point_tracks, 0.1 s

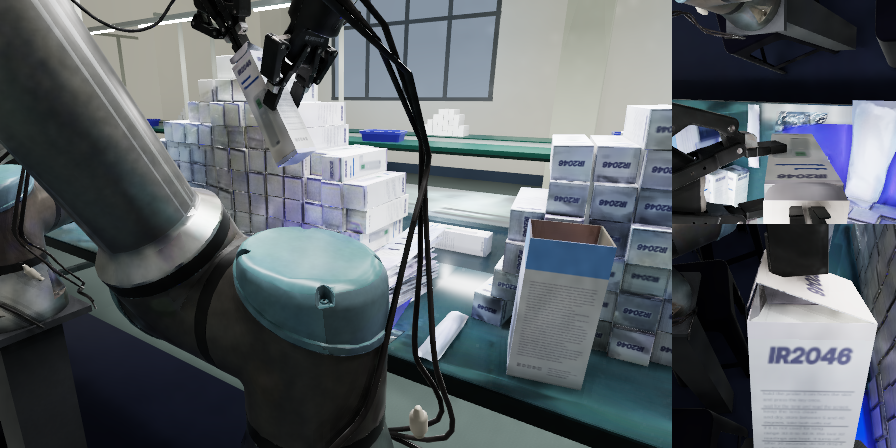R -81 -187 655, -42 75 51, 55 -23 80, 48. L -145 -276 668, 46 89 5, -72 34 60, 5. Camera 347, 0 -96 -29
0: (313.9, 22.8, 0.594)
1: (267.7, 101.1, 0.628)
2: (296.9, 100.8, 0.682)
10: (205.7, -25.1, 0.662)
11: (237.7, 50.5, 0.676)
12: (247.4, 40.8, 0.660)

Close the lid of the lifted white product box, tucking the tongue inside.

0: (314.0, 22.8, 0.594)
1: (267.9, 101.1, 0.629)
2: (296.8, 100.8, 0.682)
10: (205.3, -23.3, 0.660)
11: (237.3, 52.6, 0.674)
12: (247.2, 42.8, 0.658)
